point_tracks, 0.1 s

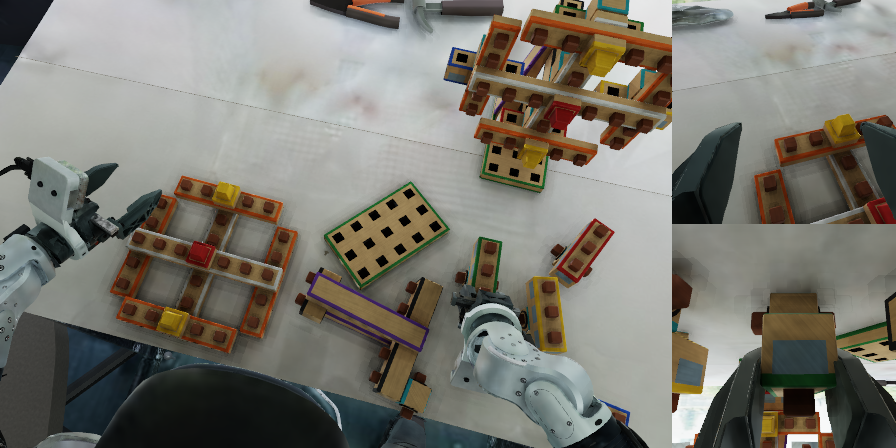R 190 92 650, 16 -27 95, -97 -23 10, 31. L -251 -51 609, 51 -62 60, 85 49 -21, 67. Camera 687, 0 -38 -92
0: (494.2, 338.9, 0.536)
1: (500.3, 298.7, 0.647)
2: (461.3, 289.4, 0.652)
10: (49.0, 245.8, 0.537)
11: (159.4, 199.4, 0.599)
12: (105.7, 166.3, 0.618)

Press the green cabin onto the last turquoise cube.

0: (494.0, 340.0, 0.536)
1: (509.4, 302.1, 0.647)
2: (451.9, 288.3, 0.654)
10: (57.3, 245.3, 0.527)
11: (170.8, 207.3, 0.591)
12: (127.4, 171.4, 0.608)
